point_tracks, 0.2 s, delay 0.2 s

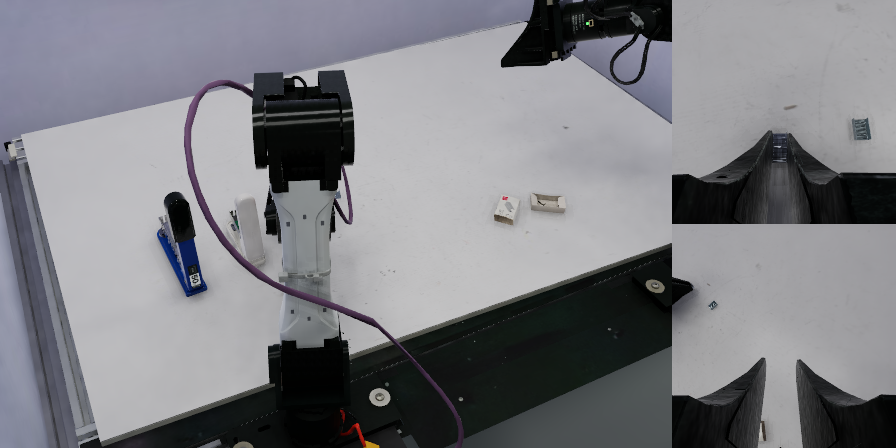R 274 -263 1098, -84 -1 54, 51 -35 78, 25. L -67 -56 1133, -13 -35 93, 99 -9 11, 10. Camera 755, 0 -74 -67
0: (591.6, 45.2, 1.032)
1: (507.2, 57.7, 1.080)
2: (516.4, 52.9, 1.115)
10: (300.3, 214.1, 1.021)
11: (303.4, 188.5, 1.135)
12: (284.7, 190.1, 1.131)

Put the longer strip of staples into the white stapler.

0: (591.7, 45.3, 1.032)
1: (507.2, 57.8, 1.080)
2: (516.5, 53.0, 1.116)
10: (303.7, 159.1, 0.987)
11: (311.1, 179.7, 1.106)
12: (293.6, 180.7, 1.104)
